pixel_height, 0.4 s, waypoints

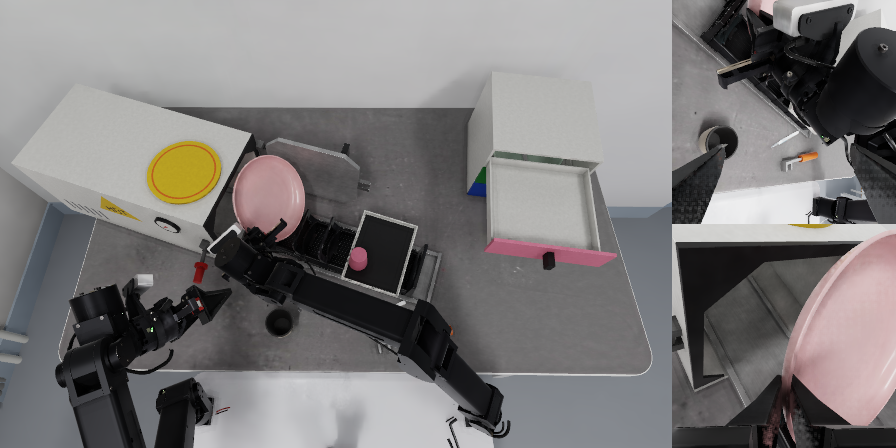R -191 803 354, -33 55 76, 74 -35 57, 4. L -218 703 177, 60 58 55, 65 -75 9, 87. Camera 982, 0 91 42, 100 0 0

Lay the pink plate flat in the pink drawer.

R267233199493505491496 L213302279500500500501
